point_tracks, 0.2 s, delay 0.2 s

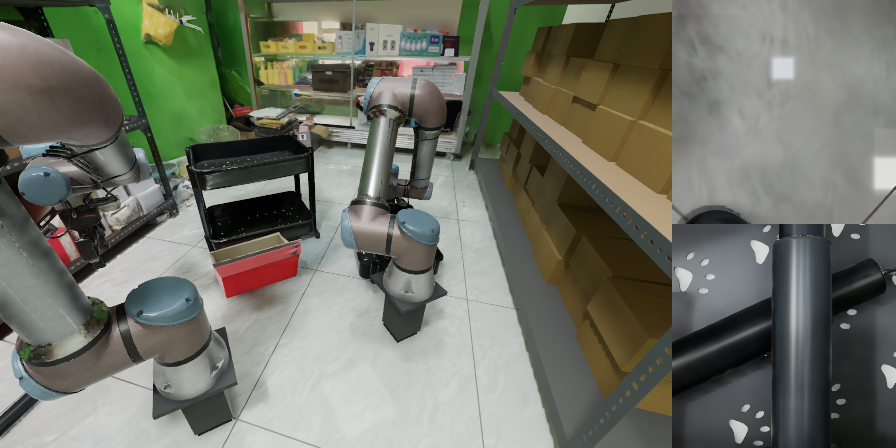R 235 18 1453, 0 85 53, 26 -51 82, 28. L -638 94 817, 0 85 53, 44 47 -76, 87. Camera 835, 0 -85 -53
0: (386.3, 206.1, 1.389)
1: (383.5, 230.3, 1.433)
2: (384.7, 225.2, 1.472)
10: (83.4, 221.0, 0.753)
11: (100.1, 269.9, 0.776)
12: (106.0, 247.9, 0.857)

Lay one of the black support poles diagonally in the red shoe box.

0: (386.5, 204.6, 1.385)
1: (384.0, 227.6, 1.439)
2: (384.6, 225.4, 1.456)
10: (83.3, 221.0, 0.753)
11: (100.1, 269.9, 0.776)
12: (106.0, 247.8, 0.857)
